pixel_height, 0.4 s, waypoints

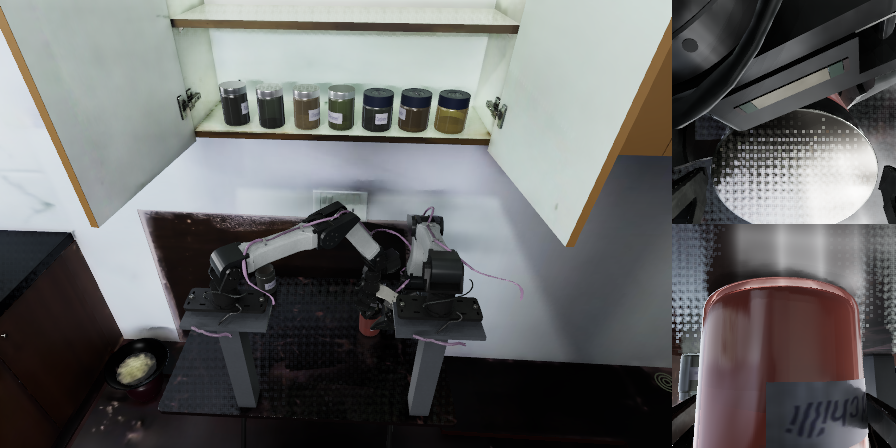R 131 1083 928, -81 58 -5, 6 -1 -100, 78. L 120 1023 929, 1 100 1, -36 1 -93, 89. Camera 1141, 0 58 81, 100 0 0

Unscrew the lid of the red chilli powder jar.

R372318058500500500459 L370308111500500500501
